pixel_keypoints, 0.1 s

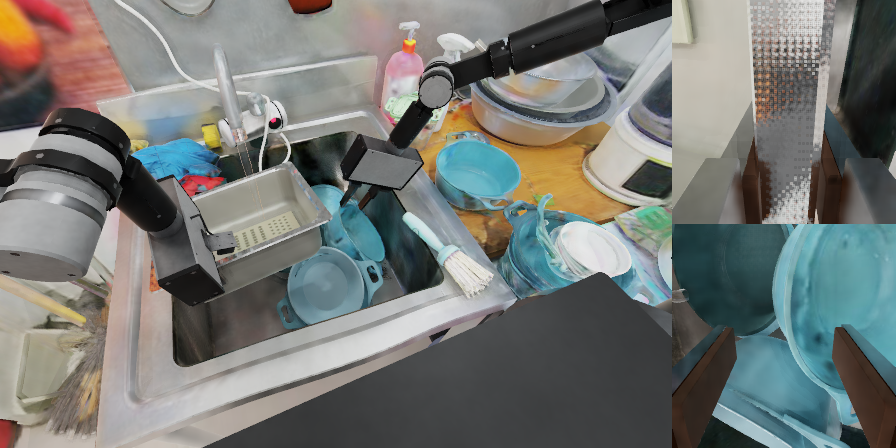R 39 -48 727, -43 59 68, 88 10 47, 42. L -189 82 506, 3 50 86, 43 77 -46, 13. Base. Head -22 53. Camera 772, 1 -61 -79

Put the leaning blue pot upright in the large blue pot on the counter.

R544413502506467504526471499 L347527495382586503379570491 B500500501
